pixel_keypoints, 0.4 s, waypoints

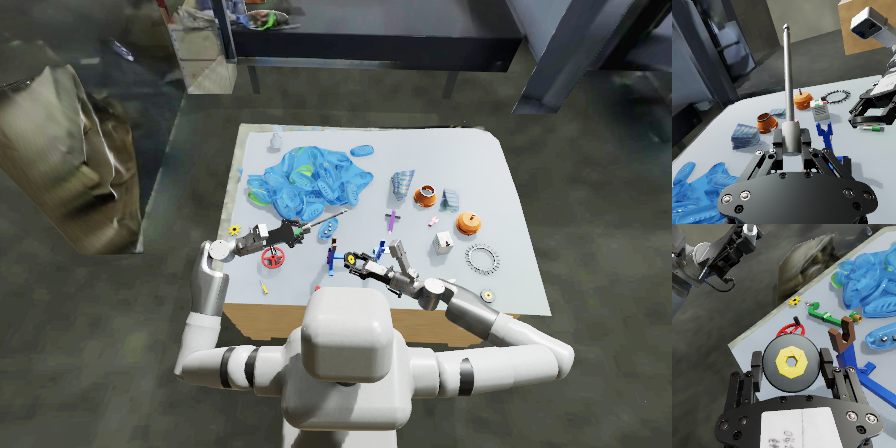R 55 116 1115, -87 -36 34, 48 -48 73, 51. L -94 14 1083, 96 -28 9, 29 93 -20, 16. Camera 1243, 1 -51 -86

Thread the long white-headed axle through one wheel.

R566566483528544471535530469 L433515493472506501471497494
